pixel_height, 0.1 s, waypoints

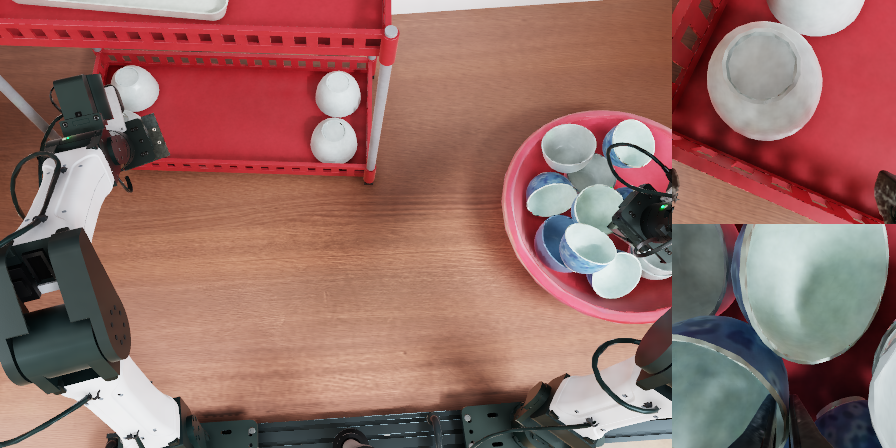R 445 821 280, -14 95 27, 71 29 -64, 5. L -336 812 412, -16 85 49, 94 -3 35, 90. Camera 899, 0 95 33, 100 0 0

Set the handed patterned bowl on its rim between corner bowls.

R626217109500500500495 L127147094501501500499
